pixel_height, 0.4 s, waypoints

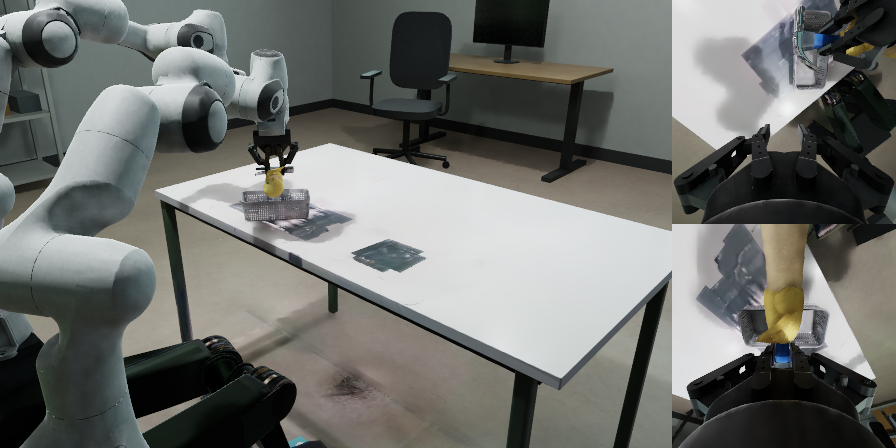R -168 479 1501, -2 96 29, -100 0 -9, 23. L -331 412 1580, 1 99 -13, 9 -13 -99, 44. Camera 608, 0 39 92, 100 1 0

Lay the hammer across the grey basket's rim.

R274171129500500500477 L217139197500500501499
